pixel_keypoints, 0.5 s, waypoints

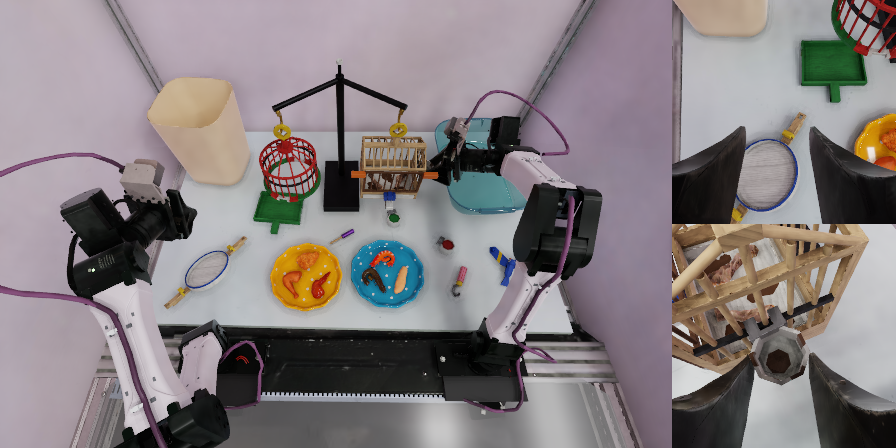R 252 -152 888, -85 -15 50, 41 -78 47, 38. L -325 -28 685, 13 -56 82, 99 10 -9, 45. Camera 849, -3 -51 -86

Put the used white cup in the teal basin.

R641414483593414494595406474 L312532500362482500331478501
